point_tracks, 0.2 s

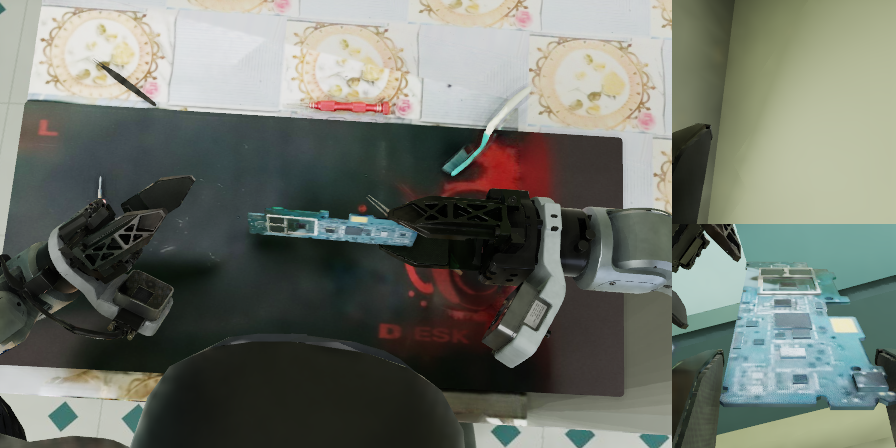R 45 4 478, -100 -8 -4, 6 -43 -90, 46. L -137 -21 550, 83 -46 -30, 10 -41 91, 66. Camera 750, 0 -17 -99
0: (563.6, 241.8, 0.482)
1: (392.6, 247.8, 0.507)
2: (406.5, 208.5, 0.448)
10: (66.7, 263.6, 0.586)
11: (185.7, 180.6, 0.589)
12: (152.2, 220.1, 0.511)

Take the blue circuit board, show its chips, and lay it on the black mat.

0: (564.3, 246.7, 0.486)
1: (395.0, 260.6, 0.498)
2: (411.2, 201.3, 0.456)
10: (65.3, 261.9, 0.585)
11: (184.4, 178.7, 0.589)
12: (151.7, 218.9, 0.511)
